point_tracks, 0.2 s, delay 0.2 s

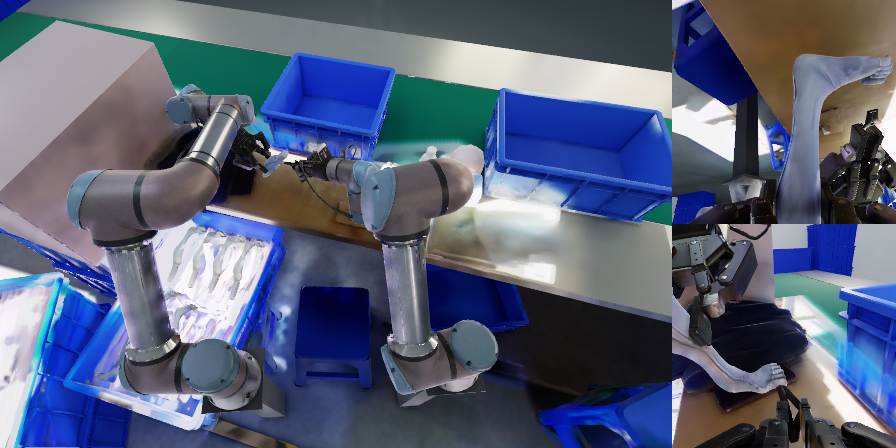R -135 -201 1214, -74 -19 64, 57 -68 46, 12. L -217 -188 1131, 73 63 25, 54 -76 36, 36. Camera 1066, -1 -53 -85
0: (321.7, 168.7, 1.137)
1: (293.9, 168.4, 1.207)
2: (299.7, 162.8, 1.222)
10: (238.5, 139.4, 1.101)
11: (273.8, 159.2, 1.141)
12: (263.1, 171.6, 1.121)

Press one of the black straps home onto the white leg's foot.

0: (311.1, 168.8, 1.131)
1: (283.8, 167.5, 1.200)
2: (287.9, 163.6, 1.210)
10: (238.5, 139.5, 1.101)
11: (272.2, 161.0, 1.138)
12: (264.7, 169.8, 1.124)
